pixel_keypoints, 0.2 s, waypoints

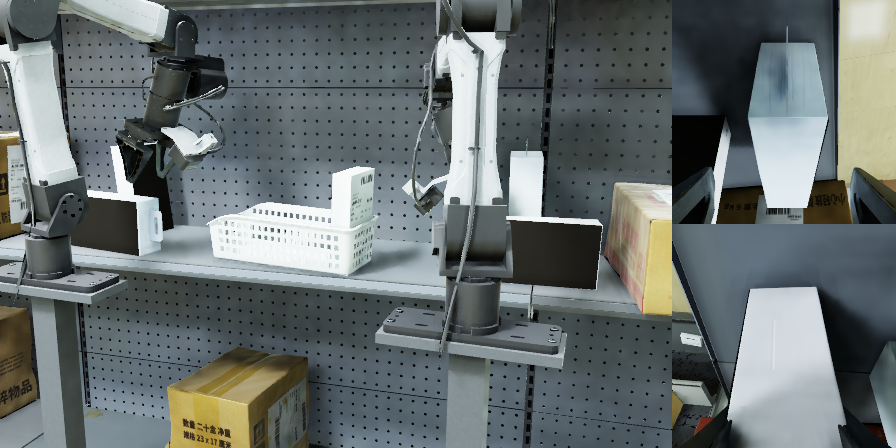R 235 6 1073, 32 95 3, 27 -12 96, 39. L -324 -89 1211, -32 87 37, -49 18 -85, 72. Camera 305, 0 -98 -21

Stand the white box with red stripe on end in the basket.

R623368483644485496649474489 L329326500294428500332419500
